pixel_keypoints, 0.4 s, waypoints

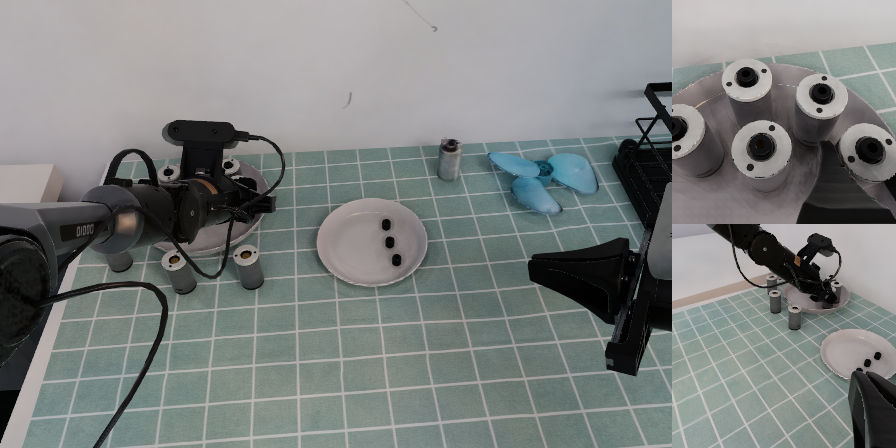R 172 37 459, -80 -11 59, 51 -64 57, 0. L -133 -41 759, 17 -13 98, 98 9 -16, 30. Camera 566, -5 -67 -74

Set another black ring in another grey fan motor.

R872609500705580500712555500 L367471502425461500380454503
